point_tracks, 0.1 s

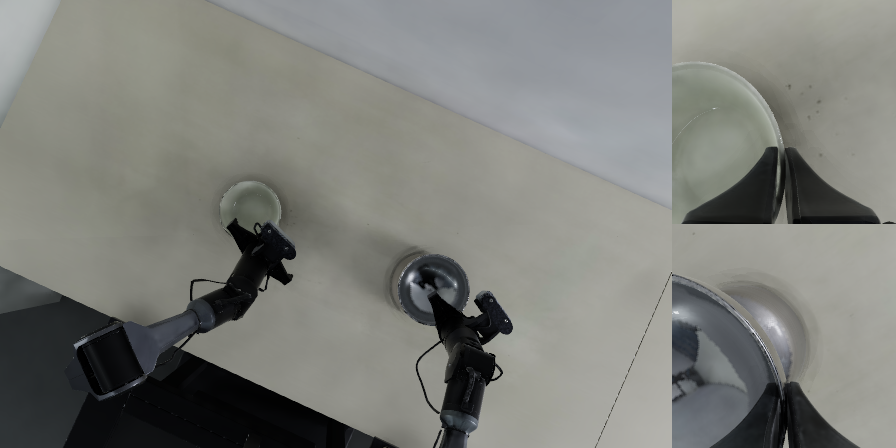R 222 181 1193, 5 -19 98, 55 82 13, 4. L -135 21 1274, 18 -50 85, 66 70 27, 4. Camera 1327, 0 -3 -100
0: (460.8, 342.0, 1.076)
1: (448.5, 313.2, 1.192)
2: (455.2, 323.4, 1.195)
10: (252.6, 267.0, 1.173)
11: (274.0, 238.2, 1.277)
12: (266.0, 230.2, 1.271)

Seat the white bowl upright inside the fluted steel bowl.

0: (460.8, 342.0, 1.076)
1: (449.1, 314.1, 1.192)
2: (454.6, 322.5, 1.195)
10: (253.5, 266.8, 1.169)
11: (274.6, 237.1, 1.273)
12: (267.7, 230.3, 1.268)
